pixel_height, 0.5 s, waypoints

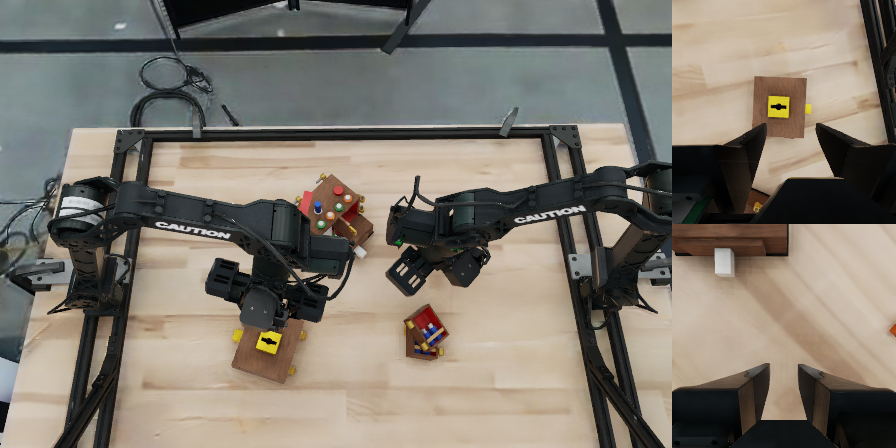R 141 960 377, -20 96 17, 68 1 74, 22. L -130 899 251, -20 94 -28, -97 -13 22, 57. Camera 1022, -1 91 42, 100 1 0

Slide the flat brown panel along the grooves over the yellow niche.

R418256062500500500501 L271321118506506499501
